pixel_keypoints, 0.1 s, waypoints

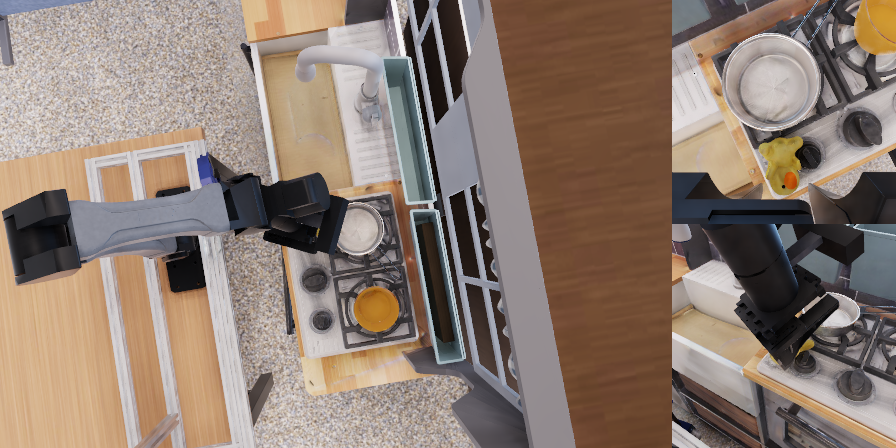R -82 -10 936, 37 16 92, -27 96 -6, 54. Camera 962, 0 -5 -100

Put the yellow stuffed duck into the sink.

R427472503465461503453521502
